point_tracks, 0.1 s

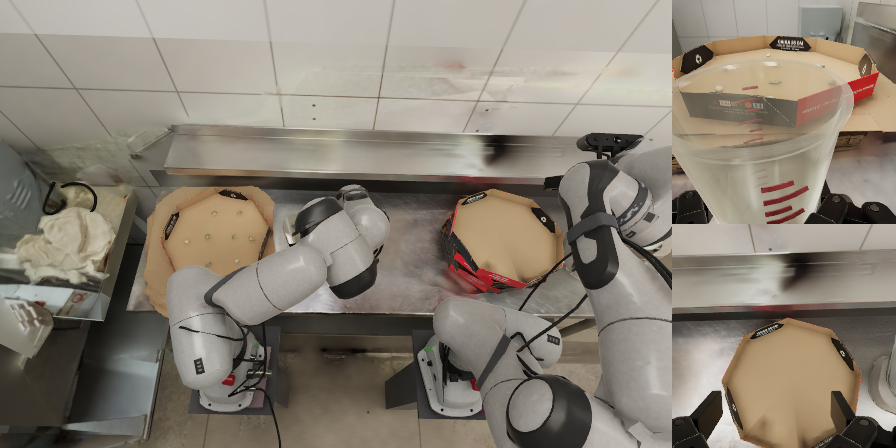R 557 -90 929, 0 -1 100, 100 5 0, 88. L -156 43 1361, -92 15 37, 4 -88 47, 72. Camera 1284, 2 -47 -88
0: (597.6, 182.0, 0.809)
1: (541.7, 186.1, 0.929)
2: (585.9, 188.2, 0.929)
10: (322.9, 231.3, 1.317)
11: (293.8, 224.8, 1.383)
12: (291.2, 247.8, 1.339)

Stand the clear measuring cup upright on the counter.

10: (323.1, 231.3, 1.320)
11: (293.6, 229.5, 1.377)
12: (292.1, 242.6, 1.352)
